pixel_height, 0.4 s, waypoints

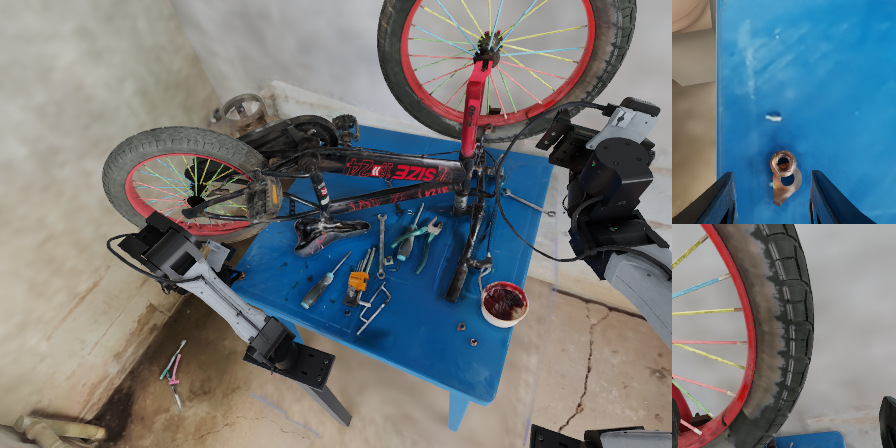R 349 469 508, 34 -5 94, 91 26 -32, 97. L -479 911 548, 30 76 58, 86 4 -50, 36. Camera 960, -14 79 59, 98 18 0

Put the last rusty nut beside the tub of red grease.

R592120491500500500501 L240272026499497495501
